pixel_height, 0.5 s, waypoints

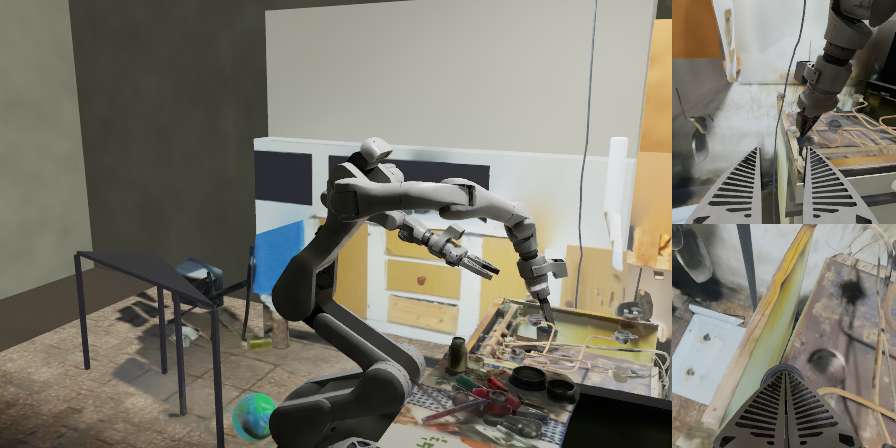R 681 747 1771, 34 94 -2, -7 0 -100, 0. L 530 631 1944, 78 34 -53, -57 0 -82, 58. Camera 830, 0 23 97, 100 0 0

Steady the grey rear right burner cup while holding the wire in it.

R551329072500500500500 L492273199500500500502
